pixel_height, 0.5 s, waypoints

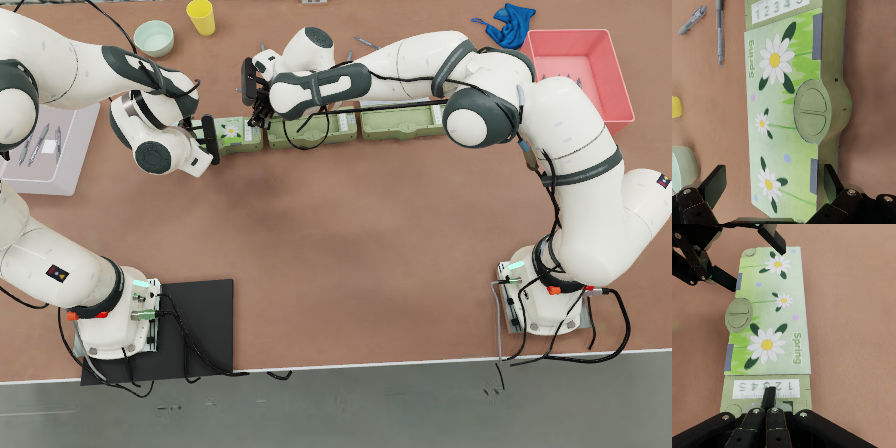R -234 1037 692, -57 82 -6, -10 1 100, 0. L -395 1041 657, -7 77 63, 8 64 -77, 88. Camera 1105, 0 94 35, 100 0 0

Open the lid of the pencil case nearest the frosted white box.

R255130050501501497500 L193132069500501500501
